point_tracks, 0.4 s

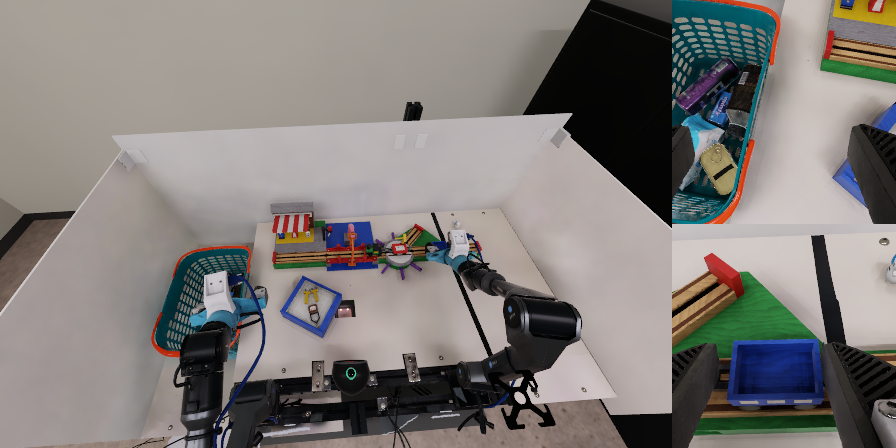R 386 80 943, -4 -29 96, 100 -4 3, 60. L -260 191 669, -15 -10 98, 97 -19 13, 90. Camera 866, -1 -62 -79
0: (455.6, 259.1, 0.828)
1: (429.2, 245.9, 0.942)
2: (450.3, 245.0, 0.944)
10: (225.0, 317.6, 0.551)
11: (258.6, 291.6, 0.676)
12: (216.1, 301.2, 0.662)

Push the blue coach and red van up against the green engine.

0: (440.1, 261.3, 0.825)
1: (415.8, 248.0, 0.939)
2: (436.7, 247.0, 0.941)
10: (225.0, 317.6, 0.551)
11: (258.7, 291.5, 0.676)
12: (216.0, 301.2, 0.662)
